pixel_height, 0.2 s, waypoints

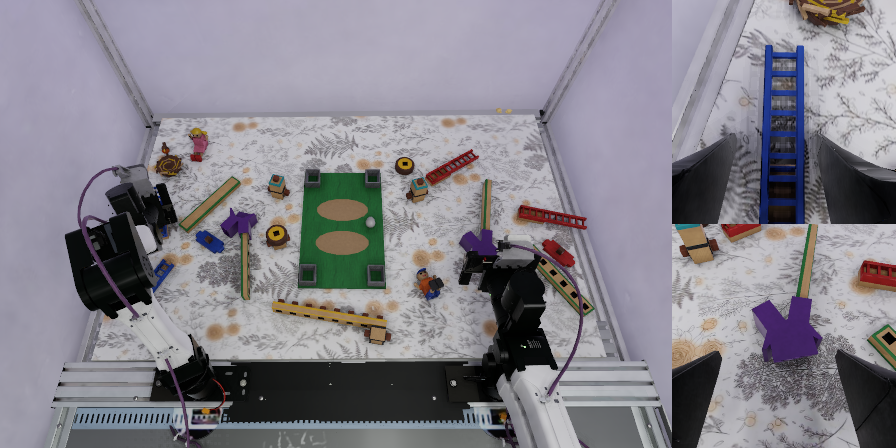R 320 847 416, 3 22 97, 100 -3 -3, 90. L -473 921 589, -26 50 82, 96 2 29, 64. Camera 944, -1 86 51, 100 1 0

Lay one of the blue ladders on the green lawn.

R488256097 L157209021501501498499
